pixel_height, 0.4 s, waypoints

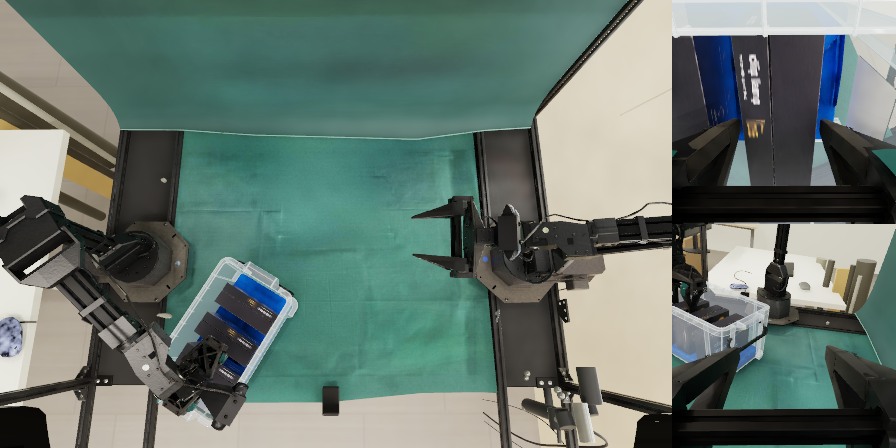R 150 755 171, -100 0 0, 0 -15 99, 65. L -288 945 -85, 0 100 -1, -51 -1 -86, 59. Camera 1058, -1 97 25, 100 1 0

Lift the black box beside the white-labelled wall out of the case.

R419236303 L208370112500500500460
